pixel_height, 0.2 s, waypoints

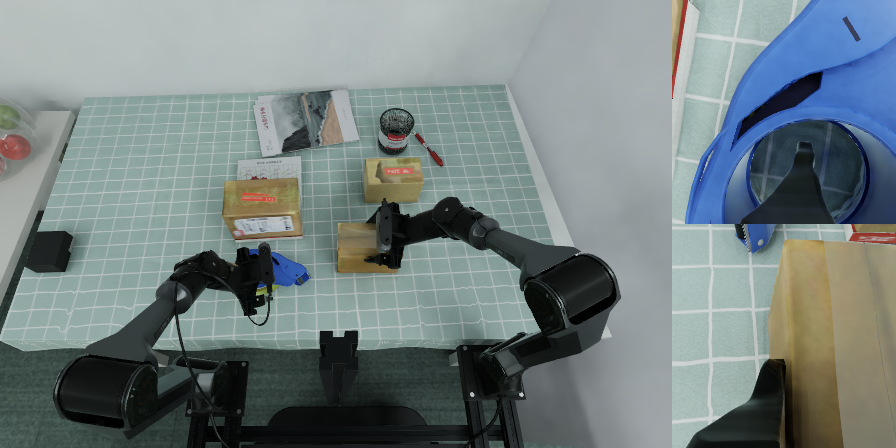R 82 801 367, -65 75 11, 3 -12 99, 81. L -157 849 280, 37 91 18, 19 12 -97, 63. Camera 891, 1 89 46, 100 -1 0

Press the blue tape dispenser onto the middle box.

R369242085500500501476 L264287042499500500501
